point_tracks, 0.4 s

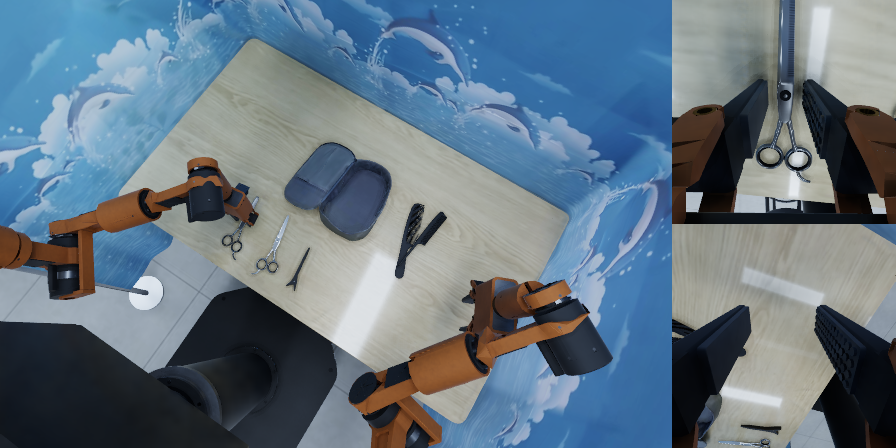R 256 177 801, 1 29 96, -17 94 -28, 48. L -228 -13 1015, 0 26 97, 91 41 -11, 27. Camera 996, 0 -25 -97
0: (488.5, 309.6, 0.686)
1: (468.8, 297.7, 0.810)
2: (465.9, 332.9, 0.791)
10: (231.9, 204.1, 0.899)
11: (252.1, 222.7, 1.012)
12: (235.3, 215.0, 1.017)

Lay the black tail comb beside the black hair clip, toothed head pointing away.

0: (464.2, 245.8, 0.757)
1: (441.9, 242.3, 0.882)
2: (457.8, 271.6, 0.865)
10: (227.7, 200.1, 0.868)
11: (250.8, 220.9, 0.981)
12: (229.5, 211.1, 0.986)
